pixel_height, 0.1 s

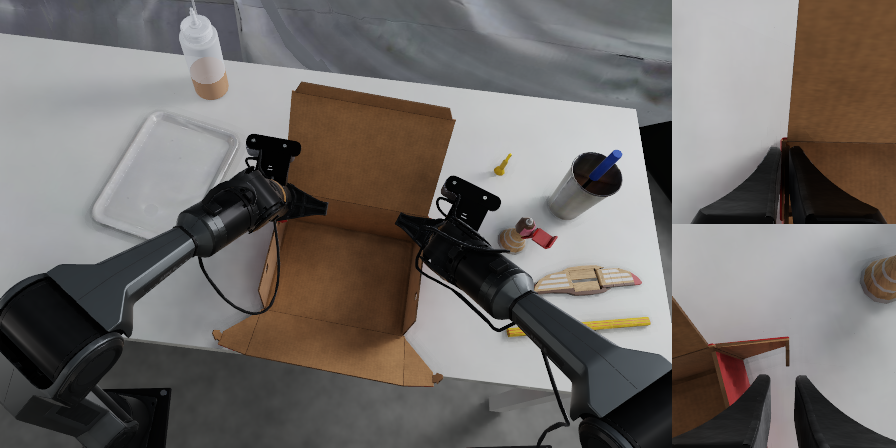R 210 735 310, 21 88 42, 88 1 -47, 13. L -55 745 383, 9 88 46, 98 -1 -18, 5. Camera 851, 4 91 41, 100 -5 0

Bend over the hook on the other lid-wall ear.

R449242120498500498499 L281199106500500500495
